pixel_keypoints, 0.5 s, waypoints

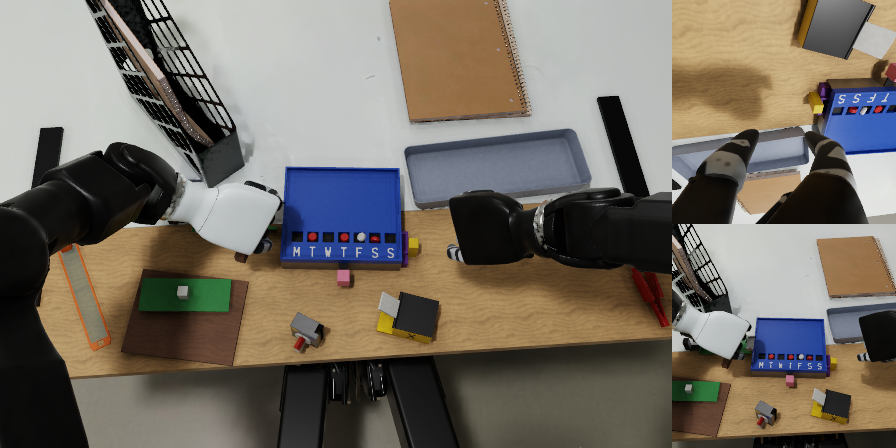R 173 32 832, -8 9 99, -100 -4 -8, 38, tips 9 42 211, 14 94 203, -3 54 137, -25 64 135, -47 75 135. L -120 13 896, 8 26 96, 94 30 -17, 14, tips 9 59 193, 17 127 184, 25 88 133, 47 95 126, 69 106 120. Camera 891, 0 -42 -91

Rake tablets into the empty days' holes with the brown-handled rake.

R661529500650538500611535500t500500500i500500500 L372470476404510481390504478t500500500
